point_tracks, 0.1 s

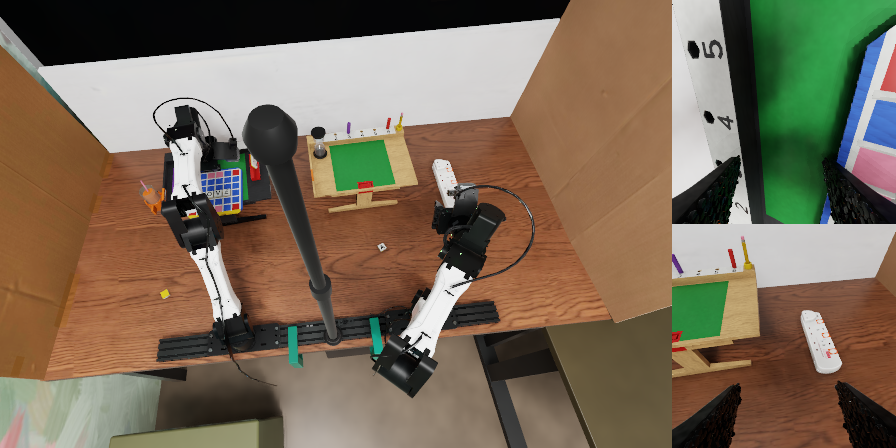R 302 -53 889, 2 -60 80, 100 -1 -3, 62. L -393 -205 1081, -4 5 100, 14 99 -4, 51. Camera 1011, -2 -48 -88
0: (462.3, 232.0, 0.793)
1: (434.0, 204.2, 0.890)
2: (465.0, 203.9, 0.888)
10: (200.7, 150.5, 0.961)
11: (215.8, 171.3, 1.079)
12: (213.0, 149.7, 1.082)

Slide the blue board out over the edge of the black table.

0: (462.3, 231.9, 0.793)
1: (433.9, 204.1, 0.890)
2: (465.1, 203.8, 0.888)
10: (196.9, 147.5, 0.934)
11: (212.5, 166.1, 1.055)
12: (208.8, 143.0, 1.052)
